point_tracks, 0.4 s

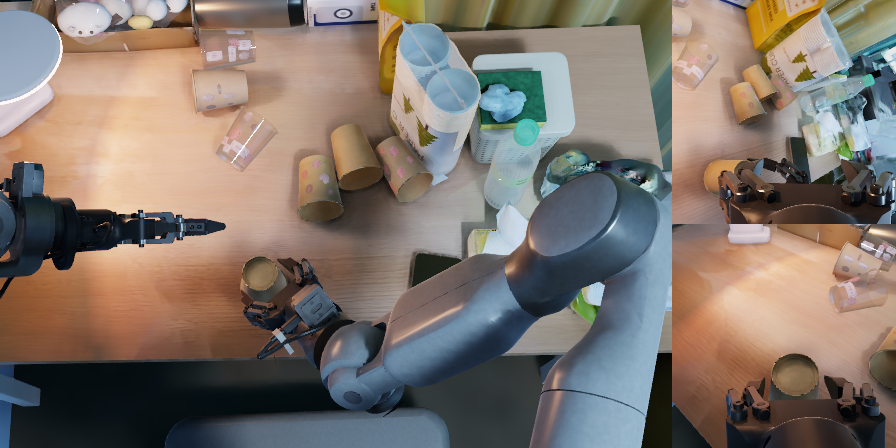R -107 79 1297, -46 -28 84, 74 -65 20, 70. L -167 4 1123, 80 -2 60, 60 -2 -80, 88. Camera 1336, 0 -30 -95
0: (298.0, 307.1, 1.196)
1: (239.3, 298.2, 1.288)
2: (285.8, 257.7, 1.306)
10: (113.7, 229.4, 1.051)
11: (225.2, 226.3, 1.080)
12: (183.9, 227.6, 1.167)

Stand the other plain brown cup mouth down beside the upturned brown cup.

0: (303.1, 309.7, 1.171)
1: (242.5, 300.2, 1.263)
2: (290.4, 258.6, 1.281)
10: (113.7, 229.5, 1.051)
11: (225.4, 226.4, 1.080)
12: (183.6, 227.7, 1.167)
